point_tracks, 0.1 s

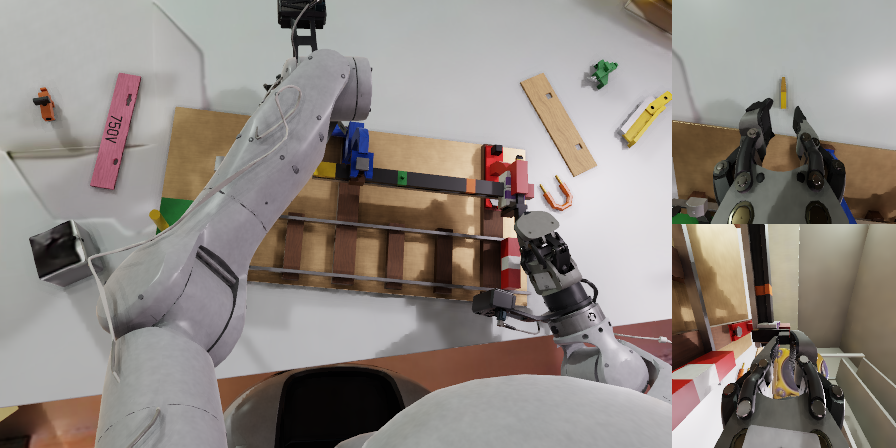R 281 -7 819, -41 -90 17, 17 -25 -95, 14. L -48 -232 896, -16 -29 95, 99 -5 15, 26. Camera 868, 14 -23 -96
0: (563.2, 293.0, 0.799)
1: (519.0, 222.1, 0.836)
2: (530.4, 216.0, 0.803)
10: (315.4, 85.1, 0.783)
11: (320.4, 81.5, 0.899)
12: (292.5, 81.8, 0.893)

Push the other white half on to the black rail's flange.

0: (563.1, 291.0, 0.800)
1: (519.5, 220.0, 0.835)
2: (529.7, 214.4, 0.805)
10: (315.3, 85.2, 0.783)
11: (320.0, 81.6, 0.899)
12: (292.8, 81.9, 0.893)
